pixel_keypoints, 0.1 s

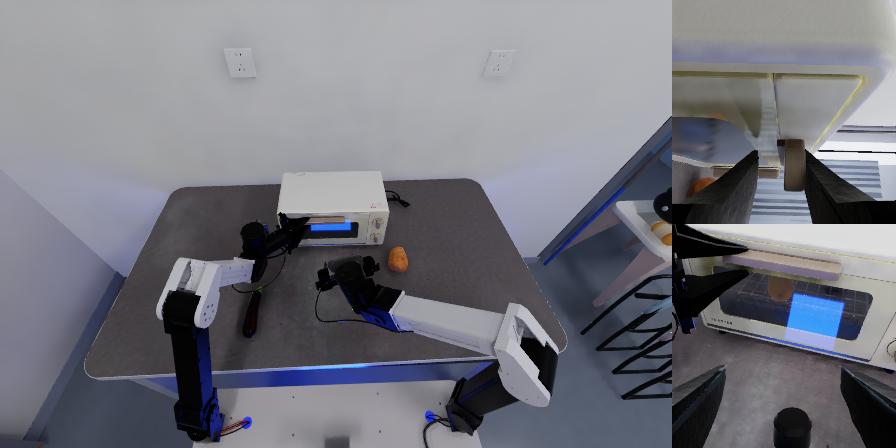R 11 107 785, -28 -38 88, 95 -24 19, 75. L -95 -2 892, 76 -47 45, 1 -69 -73, 28. Camera 848, 0 -66 -75

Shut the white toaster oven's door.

R518593500487564499521549501 L439526495470488486472505495
